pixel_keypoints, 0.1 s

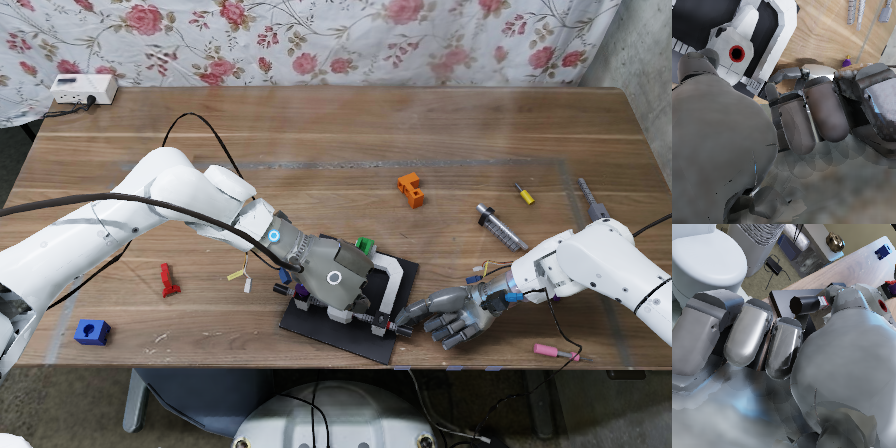R 111 176 842, -90 40 -18, -10 -59 -80, 26, tips -51 -136 238, -49 -169 238, -18 -133 140, 0 -134 138, 15 -145 126. L 9 105 815, 21 6 98, 95 22 -21, 57, tips -69 130 222, -70 200 222, -27 150 121, -12 153 121, 8 162 108. Camera 866, 0 -55 -84

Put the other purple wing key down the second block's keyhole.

R623609501565662504564643499t500499500i500501500l500500500 L489602500530603499483584501m500500500r500500500
